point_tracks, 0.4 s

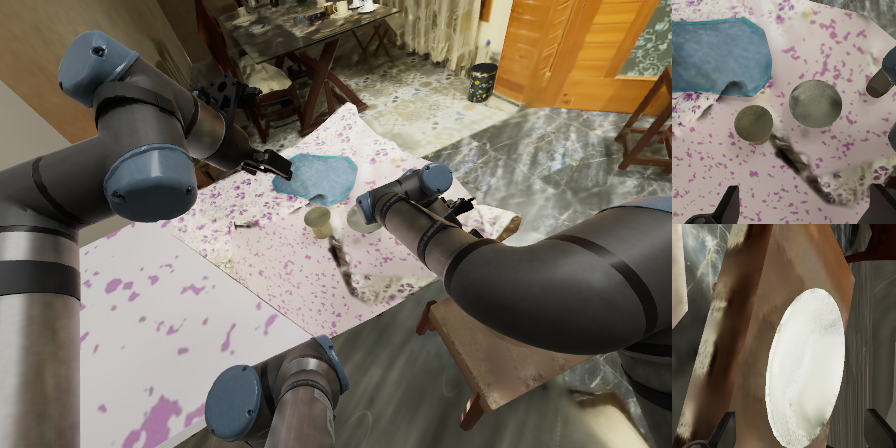R 391 114 732, 64 76 -3, 24 -24 -94, 87. L -131 -104 553, 38 18 91, 89 20 -41, 87. Camera 785, -20 -63 -75
0: (449.9, 232.1, 0.736)
1: (465.1, 267.2, 0.783)
2: (494.2, 263.7, 0.682)
10: (230.5, 148.8, 0.444)
11: (294.5, 177.3, 0.532)
12: (253.2, 170.7, 0.575)

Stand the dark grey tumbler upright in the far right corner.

0: (453.7, 201.1, 0.782)
1: (448.4, 236.5, 0.856)
2: (476.4, 241.8, 0.756)
